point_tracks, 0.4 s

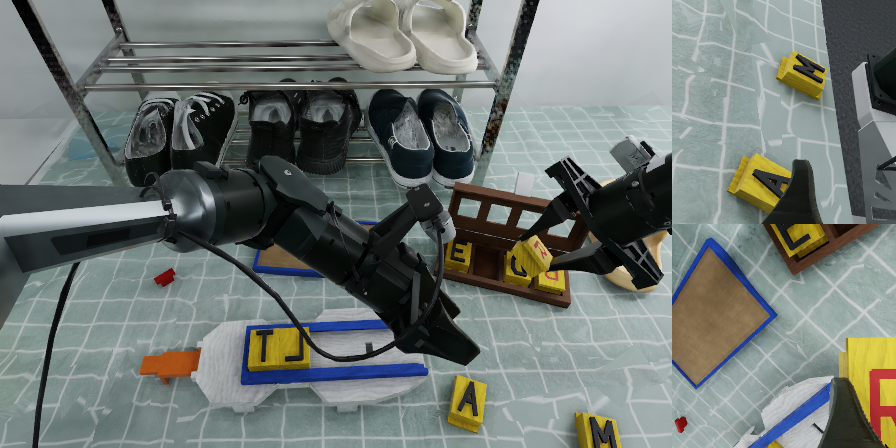R 234 26 464, -38 42 82, 55 82 -17, 36. L 117 102 408, 79 57 23, 0 38 -93, 58. Camera 527, 0 -69 -72
0: (653.2, 195.8, 0.365)
1: (529.2, 226.8, 0.468)
2: (560.7, 268.2, 0.459)
10: (359.4, 261.3, 0.381)
11: (465.7, 354.2, 0.372)
12: (444.9, 305.6, 0.444)

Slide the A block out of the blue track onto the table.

0: (675.5, 189.5, 0.335)
1: (526.6, 215.4, 0.427)
2: (543.0, 257.7, 0.417)
10: (317.8, 233.6, 0.354)
11: (455.6, 300.8, 0.335)
12: (423.3, 278.4, 0.412)
